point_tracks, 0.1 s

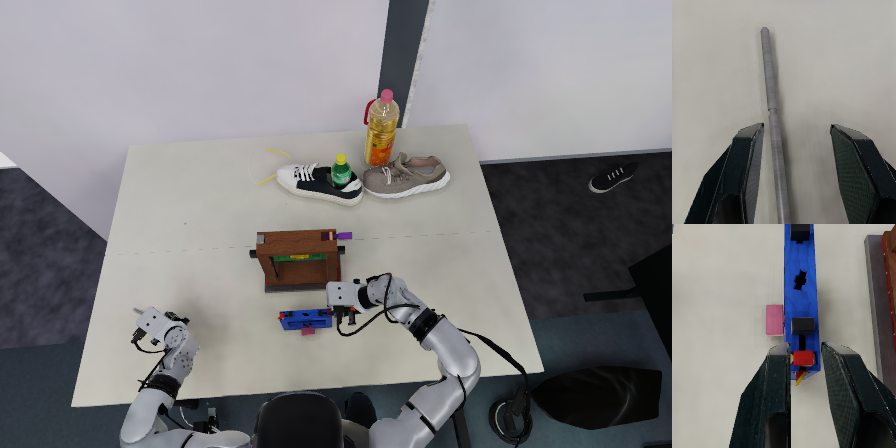R -10 197 907, -71 36 60, -7 -89 45, 16. L -442 246 992, -64 -15 75, 57 -75 34, 34. Camera 1035, 1 -47 -88
0: (371.2, 296.0, 0.835)
1: (332.0, 316.6, 0.899)
2: (331.0, 301.4, 0.915)
10: (177.5, 338.5, 0.902)
11: (169.1, 312.1, 1.001)
12: (153.8, 329.9, 0.983)

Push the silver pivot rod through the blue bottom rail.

0: (371.2, 296.1, 0.835)
1: (332.1, 316.5, 0.900)
2: (331.1, 301.6, 0.915)
10: (177.1, 336.8, 0.904)
11: (166.6, 312.4, 1.002)
12: (151.4, 331.1, 0.981)
